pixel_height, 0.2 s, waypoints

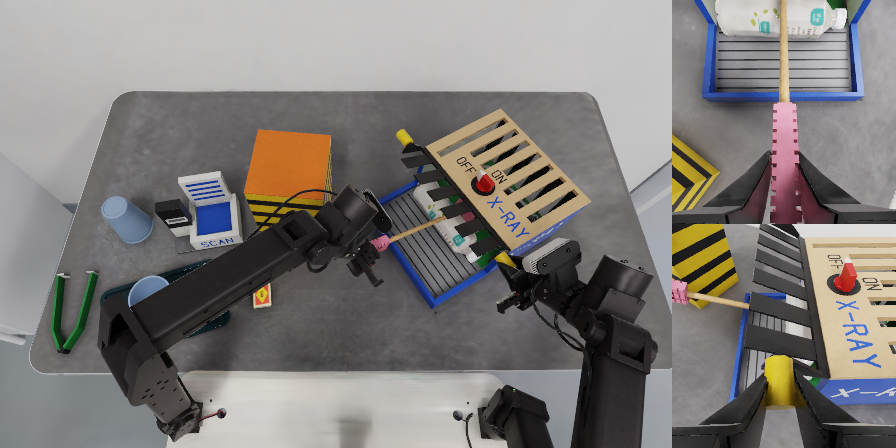R 301 678 245, -41 58 70, 87 1 50, 20. L 58 720 289, 44 86 25, 51 0 -86, 18. Camera 893, 0 90 43, 100 0 0

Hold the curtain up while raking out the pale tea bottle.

R507264215500500500487 L350259173499501502482
